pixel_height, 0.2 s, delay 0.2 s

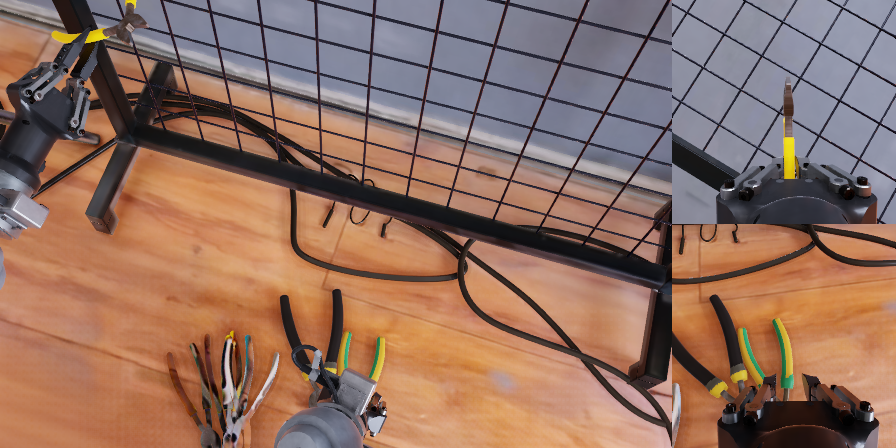R 42 1196 265, 21 88 43, 90 0 -44, 28. L -278 782 577, 40 -8 91, 50 86 -14, 12. Camera 1254, 0 92 40, 100 0 0

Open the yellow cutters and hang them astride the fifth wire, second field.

R365391058500500500501 L098030449490499471488
